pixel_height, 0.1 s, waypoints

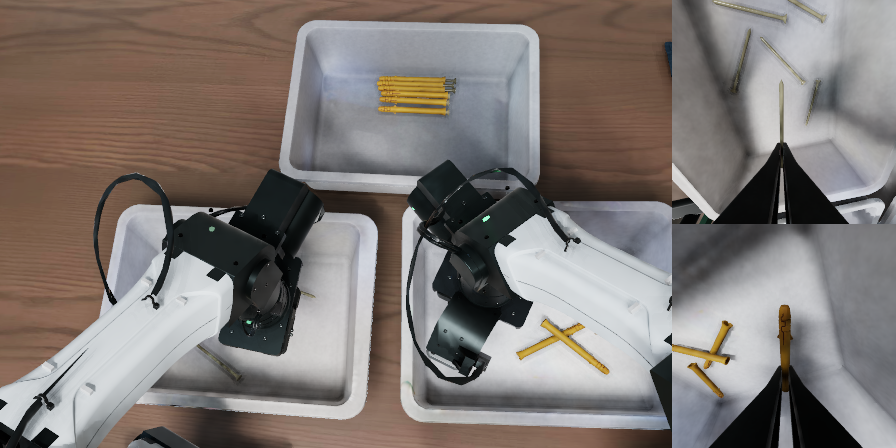R 93 816 239, 3 100 9, -89 -1 46, 7. L -145 778 212, -2 100 9, 22 -8 97, 3. Camera 873, -9 92 38, 100 10 0

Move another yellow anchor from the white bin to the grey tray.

R476262132497499504493 L276285155515528499497
